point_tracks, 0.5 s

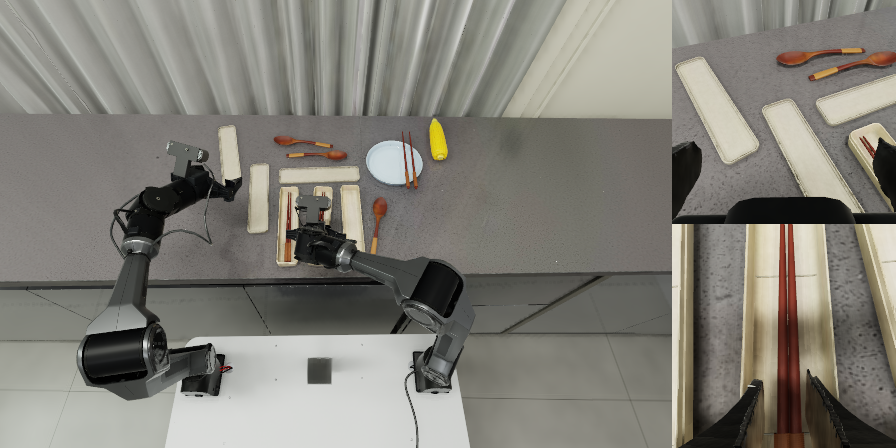R -46 22 907, 2 -9 100, 100 6 -2, 19. L -274 -113 824, 29 -40 87, 94 31 -17, 97. Camera 826, 2 -51 -86
0: (314.3, 238.6, 0.788)
1: (310.8, 232.2, 0.908)
2: (325.7, 233.0, 0.907)
10: (184.8, 192.1, 0.719)
11: (241.2, 183.0, 0.814)
12: (197.1, 168.7, 0.834)

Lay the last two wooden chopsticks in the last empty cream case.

0: (346.4, 190.6, 0.806)
1: (339.1, 194.2, 0.926)
2: (353.4, 195.0, 0.925)
10: (184.9, 192.1, 0.719)
11: (241.2, 183.1, 0.814)
12: (197.2, 168.7, 0.834)
